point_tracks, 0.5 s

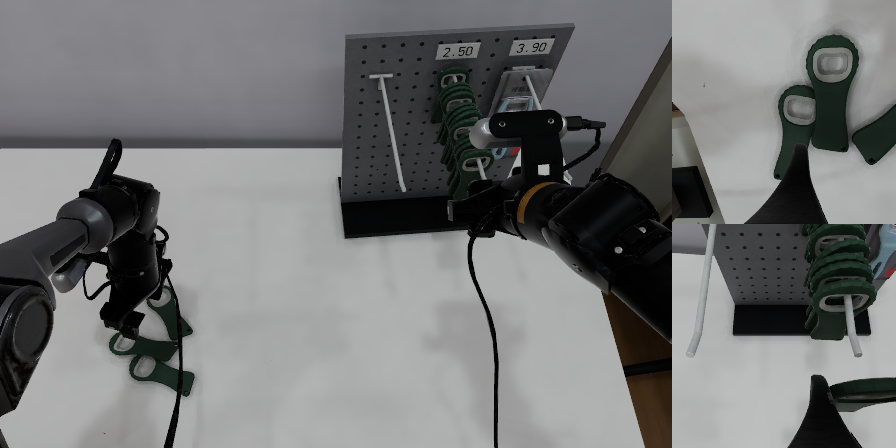R 181 -30 623, -7 -15 99, 100 -7 6, 45. L -283 127 798, -16 70 70, 20 -67 71, 66. Camera 844, 1 -54 -84
0: (542.4, 211.1, 0.505)
1: (467.8, 200.0, 0.621)
2: (523.9, 195.9, 0.625)
10: (132.4, 257.7, 0.714)
11: (153.7, 289.2, 0.829)
12: (127.0, 335.9, 0.768)

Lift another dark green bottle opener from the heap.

0: (530.5, 193.0, 0.529)
1: (465.8, 184.0, 0.645)
2: (509.2, 181.0, 0.649)
10: (132.3, 287.5, 0.762)
11: (157.2, 320.4, 0.868)
12: (138.1, 356.0, 0.821)
